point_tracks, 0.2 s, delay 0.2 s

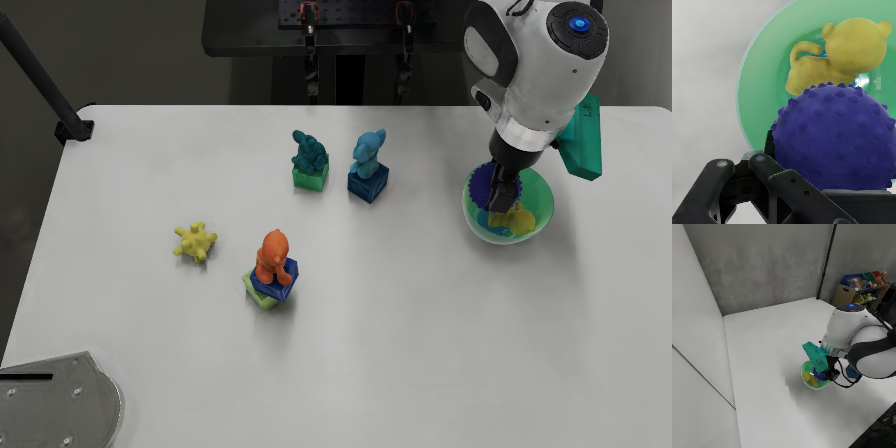R 260 -59 868, 0 44 90, -20 88 -43, 76. Camera 836, 0 -46 -89
0: (515.2, 146.9, 0.760)
1: (495.1, 164.4, 0.889)
2: (491.2, 213.9, 0.847)

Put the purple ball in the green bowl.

0: (513.2, 160.4, 0.777)
1: (492.6, 186.2, 0.897)
2: (490.3, 214.6, 0.872)
